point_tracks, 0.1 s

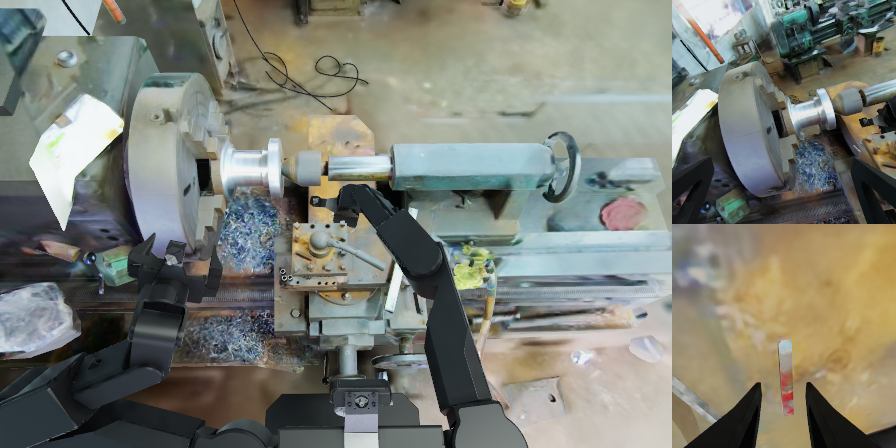R 27 -26 1344, -7 22 97, 18 -96 22, 32. L -266 38 795, -1 -71 70, 95 22 23, 100. Camera 2188, 1 -42 -91
0: (349.1, 204.6, 1.227)
1: (343.7, 223.5, 1.339)
2: (346.7, 206.8, 1.350)
10: (166.3, 303.3, 0.710)
11: (218.1, 252.9, 0.809)
12: (147.9, 238.8, 0.781)

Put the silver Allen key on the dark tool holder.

0: (348.4, 204.1, 1.225)
1: (343.3, 223.0, 1.336)
2: (346.3, 205.9, 1.347)
10: (166.4, 303.3, 0.710)
11: (218.1, 252.9, 0.809)
12: (148.0, 238.8, 0.781)
